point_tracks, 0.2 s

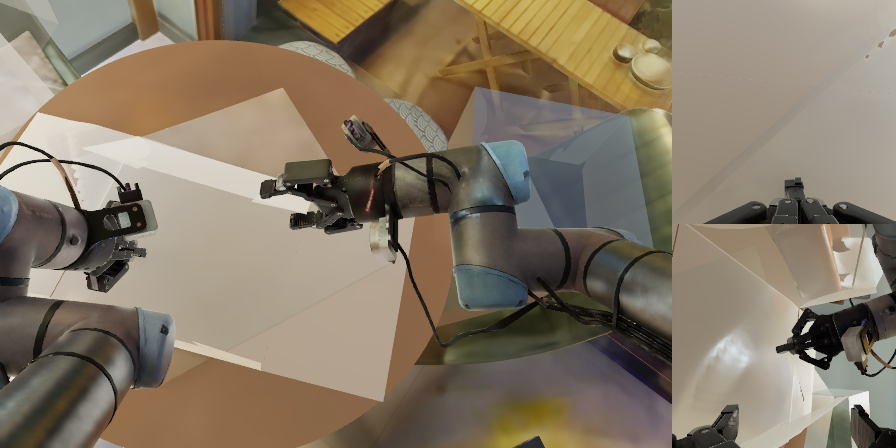R -82 -24 651, -94 11 33, -34 -45 -83, 87. L -305 41 721, 11 15 98, 18 -98 13, 0. Camera 751, 18 -44 -88
0: (359.6, 194.6, 0.612)
1: (292.6, 223.9, 0.695)
2: (257.7, 186.4, 0.606)
10: (87.0, 242.2, 0.603)
11: (137.7, 244.2, 0.723)
12: (134.5, 257.3, 0.720)

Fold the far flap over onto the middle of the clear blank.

0: (365.8, 176.9, 0.603)
1: (297.1, 208.4, 0.686)
2: (262.4, 168.2, 0.597)
10: (86.7, 243.5, 0.604)
11: (137.2, 245.8, 0.724)
12: (134.1, 258.7, 0.721)
